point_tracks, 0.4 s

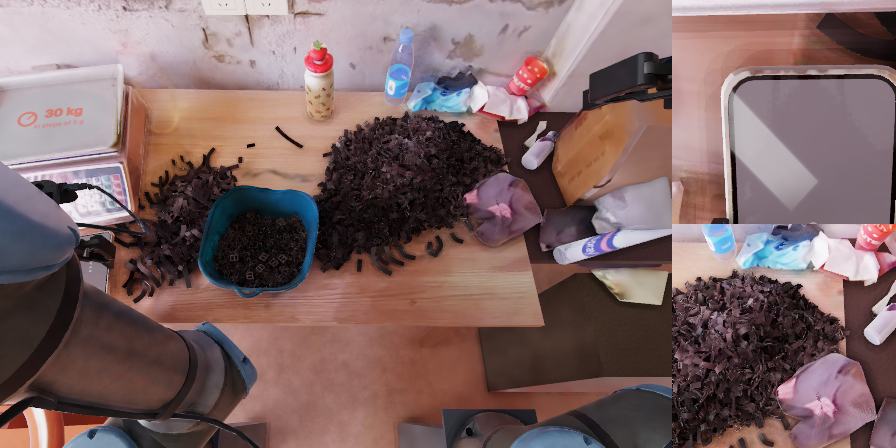R 320 -136 423, -2 -5 100, 100 -2 2, 87. L -486 85 761, -1 45 89, 98 -15 9, 76. Camera 750, 1 -44 -90
0: (744.0, 59.7, 0.303)
1: (578.1, 101.6, 0.422)
2: (673.3, 100.2, 0.424)
10: (51.0, 242.4, 0.653)
11: (115.7, 263.0, 0.765)
12: (65.5, 270.9, 0.757)

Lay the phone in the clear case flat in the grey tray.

0: (744.0, 59.7, 0.303)
1: (577.8, 101.6, 0.422)
2: (673.6, 100.1, 0.424)
10: (42.0, 238.8, 0.636)
11: (98.9, 262.4, 0.745)
12: (69.5, 265.5, 0.742)
